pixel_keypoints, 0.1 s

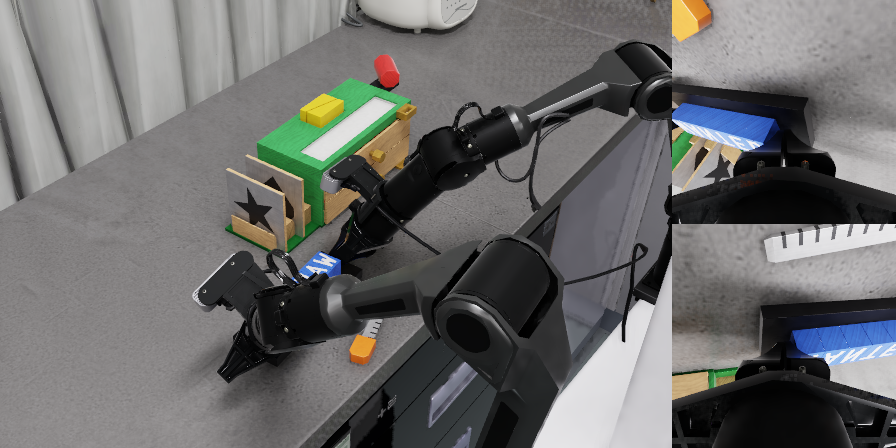R 3 45 1164, -60 56 57, -42 38 -82, 0. L -88 133 1054, -18 18 97, -69 68 -25, 0. Camera 806, 0 -78 -63

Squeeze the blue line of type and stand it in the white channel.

R558449479501523477495531476 L445624490431643492442626492
